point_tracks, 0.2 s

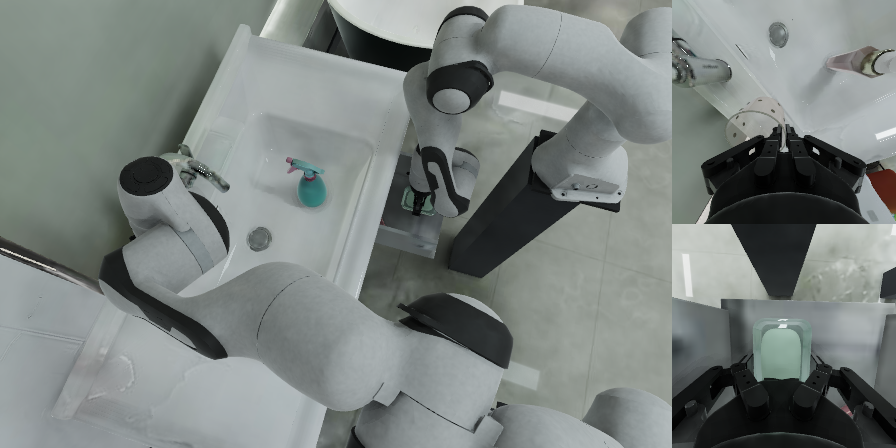R 273 -75 1439, 9 37 93, -28 90 -33, 78. L -328 71 883, -22 42 88, 59 78 -22, 6. Camera 963, 0 -35 -94
0: (423.1, 184.4, 1.328)
1: (423.0, 187.9, 1.456)
2: (416.4, 214.6, 1.423)
10: (164.7, 235.8, 0.778)
11: (175.2, 264.7, 0.881)
12: (168.5, 254.2, 0.886)

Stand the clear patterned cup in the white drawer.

0: (423.2, 183.8, 1.326)
1: (423.4, 186.4, 1.455)
2: (416.2, 214.9, 1.420)
10: (164.6, 235.7, 0.778)
11: (174.3, 263.4, 0.881)
12: (169.3, 255.5, 0.886)
